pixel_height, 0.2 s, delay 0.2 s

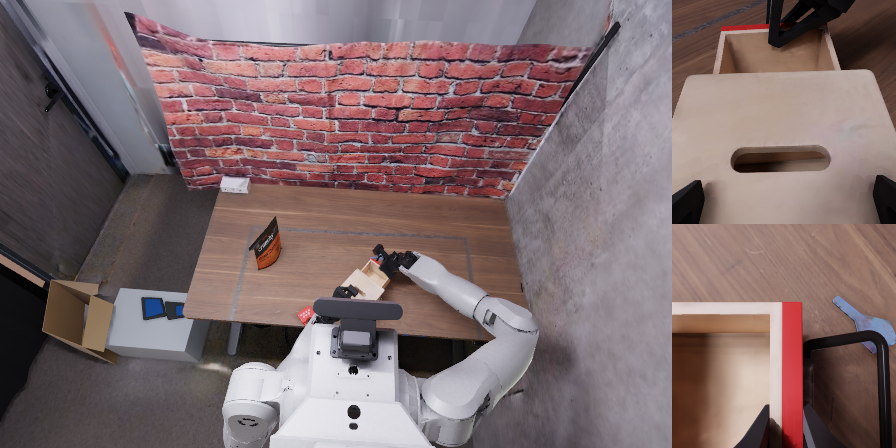R 215 1461 699, -38 87 31, 63 0 78, 15. L 98 1431 556, 59 48 65, 74 2 -68, 89. Camera 1555, 1 85 53, 100 -1 0

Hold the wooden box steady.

R381270094499504500485 L354299105495500503499
